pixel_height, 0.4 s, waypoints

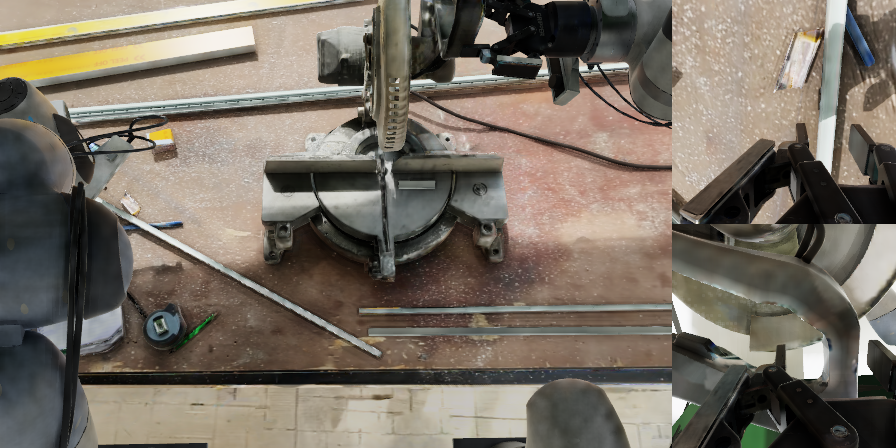R 173 677 562, -100 0 0, 0 0 -100, 65. L -468 1053 489, -1 100 2, -48 2 -88, 38. Camera 1097, 0 93 38, 100 0 0

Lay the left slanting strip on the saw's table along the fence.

R463031420500500500499 L097200018499500502500
